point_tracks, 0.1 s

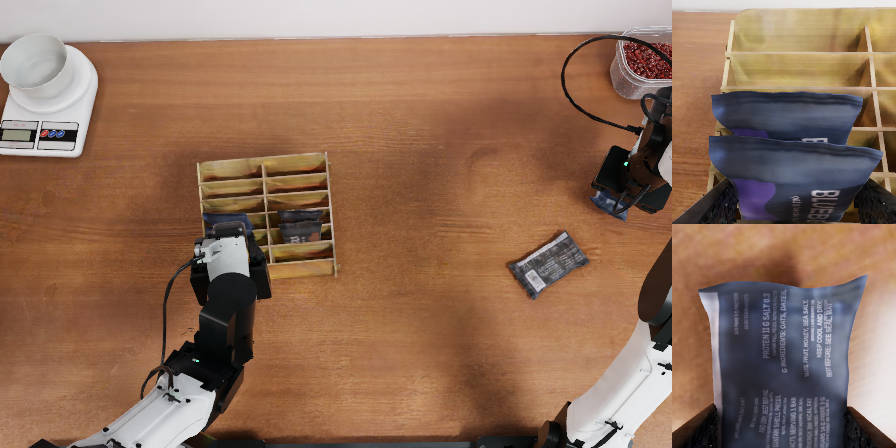R 459 -54 940, 14 17 97, 87 44 -21, 49. L -151 26 848, -10 -72 69, 99 -11 3, 50. Camera 901, -2 -37 -93
0: (645.1, 171.6, 0.823)
1: (596.7, 181.8, 0.947)
2: (637.8, 199.9, 0.933)
10: (231.1, 307.8, 0.765)
11: (256.8, 238.7, 0.849)
12: (209.6, 244.0, 0.847)

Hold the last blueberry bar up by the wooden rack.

0: (652.3, 161.4, 0.804)
1: (604.6, 169.7, 0.928)
2: (643.2, 186.5, 0.916)
10: (231.1, 307.8, 0.765)
11: (254.7, 238.8, 0.849)
12: (211.7, 243.7, 0.847)
